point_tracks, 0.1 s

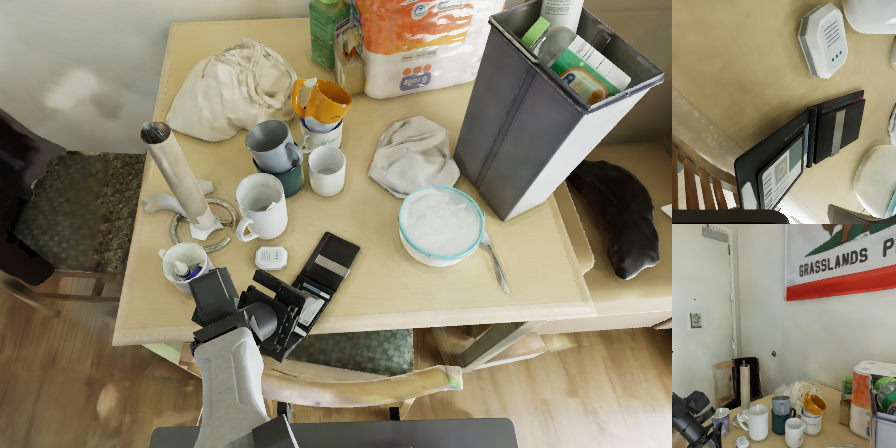R -50 163 748, 33 -7 94, 38 -90 -20, 72. Camera 788, 0 -48 -88
0: (274.9, 340.2, 0.635)
1: (297.6, 340.2, 0.757)
2: (316.9, 294.8, 0.739)

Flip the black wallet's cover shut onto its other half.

0: (286.7, 321.4, 0.613)
1: (302.3, 323.2, 0.735)
2: (319.8, 281.5, 0.724)
